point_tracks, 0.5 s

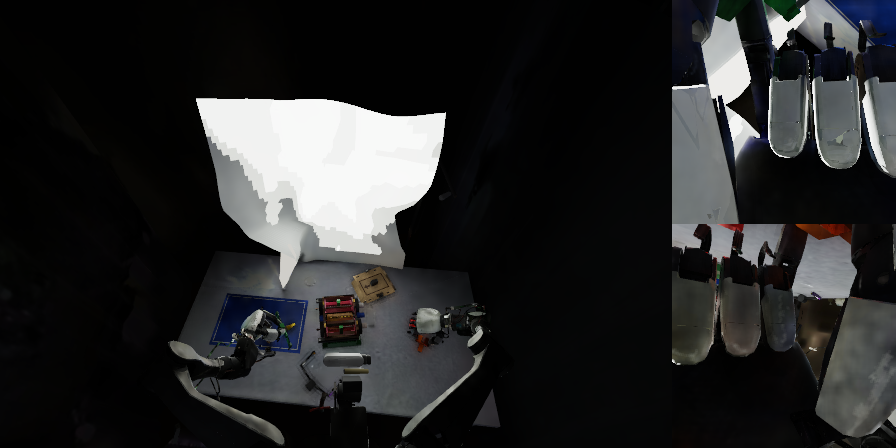R 345 450 1182, -23 94 27, 91 30 -28, 38, tips 43 103 70, 46 40 77, 26 76 6, 41 75 -7, 54 72 -21. L -204 383 1115, 89 -20 42, -46 -52 72, 18, tips 45 -92 66, 45 -48 68, 25 -71 7, 30 -78 -18, 50 -69 -22. Camera 1209, 1 -64 -77
0: (433.3, 312.3, 1.150)
1: (416.5, 335.5, 1.190)
2: (431.0, 341.5, 1.174)
3: (0.043, 0.103, 0.070)
4: (0.046, 0.040, 0.077)
5: (0.026, 0.076, 0.006)
6: (0.041, 0.075, -0.007)
7: (0.054, 0.072, -0.021)
10: (248.3, 338.9, 1.065)
11: (279.2, 323.4, 1.129)
12: (282.6, 331.2, 1.101)
13: (0.045, -0.092, 0.066)
14: (0.045, -0.048, 0.068)
15: (0.025, -0.071, 0.007)
16: (0.030, -0.078, -0.018)
17: (0.050, -0.069, -0.022)

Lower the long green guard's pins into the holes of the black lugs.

0: (433.3, 312.3, 1.150)
1: (421.1, 337.5, 1.185)
2: (426.2, 339.5, 1.179)
10: (267.7, 329.5, 1.111)
11: (298.8, 317.5, 1.129)
12: (299.7, 322.2, 1.115)
